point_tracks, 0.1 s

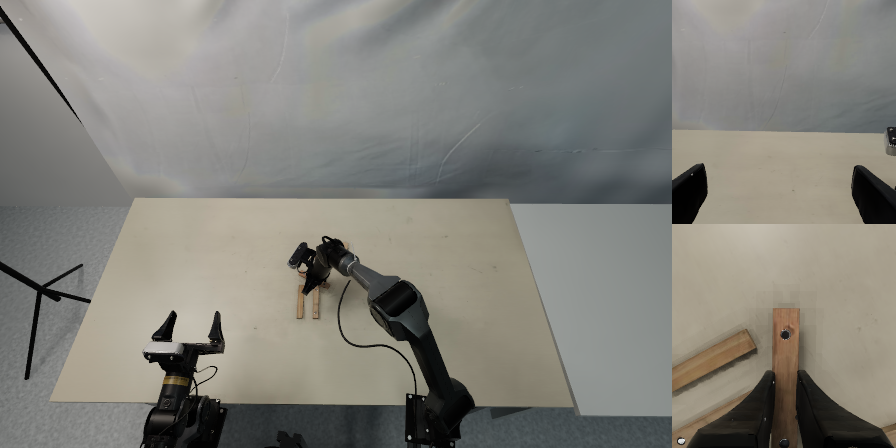R -70 170 1104, -25 45 86, 48 -71 51, 17. L -333 220 830, 3 -82 58, 100 1 -3, 100. Camera 1043, -1 -56 -83
0: (322.2, 264.8, 1.001)
1: (310.8, 282.8, 1.094)
2: (316.8, 273.6, 1.113)
10: (180.7, 370.9, 0.761)
11: (220.0, 317.7, 0.828)
12: (170.0, 316.8, 0.832)

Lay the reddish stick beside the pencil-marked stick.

0: (326.2, 274.7, 0.962)
1: (317.1, 284.5, 1.069)
2: (323.0, 280.6, 1.077)
